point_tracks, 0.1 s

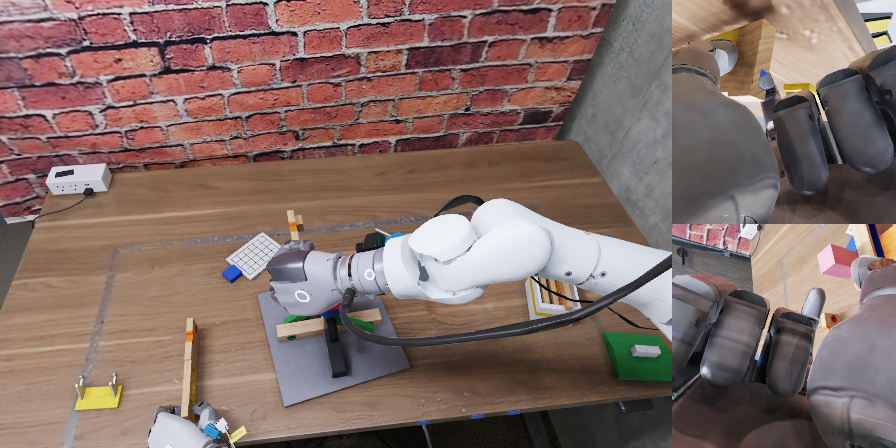R -61 71 728, -22 -31 93, 97 -13 18, 27, tips -57 -147 230, -54 -181 230, -26 -147 133, -5 -150 127, 11 -158 120. L -261 327 824, -12 19 97, -98 14 -14, 10, tips -67 158 213, -67 176 214, -34 149 119, -14 153 120, 4 157 115. Camera 873, 0 -65 -76
0: (309.7, 305.7, 0.617)
1: (282.2, 271.9, 0.724)
2: (311.8, 267.4, 0.732)
3: (-0.057, -0.147, 0.230)
4: (-0.054, -0.181, 0.230)
5: (-0.026, -0.147, 0.133)
6: (-0.005, -0.150, 0.127)
7: (0.011, -0.158, 0.120)
10: (173.1, 423.9, 0.707)
11: (179.6, 410.2, 0.821)
12: (197.1, 406.8, 0.826)
13: (-0.067, 0.158, 0.213)
14: (-0.067, 0.176, 0.214)
15: (-0.034, 0.149, 0.119)
16: (-0.014, 0.153, 0.120)
17: (0.004, 0.157, 0.115)

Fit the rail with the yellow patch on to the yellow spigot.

0: (309.9, 305.5, 0.617)
1: (281.5, 272.0, 0.724)
2: (312.7, 267.2, 0.733)
4: (-0.054, -0.180, 0.230)
5: (-0.026, -0.147, 0.132)
10: (174.4, 424.4, 0.710)
11: (183.7, 410.0, 0.826)
12: (195.2, 407.7, 0.829)
15: (-0.034, 0.149, 0.120)
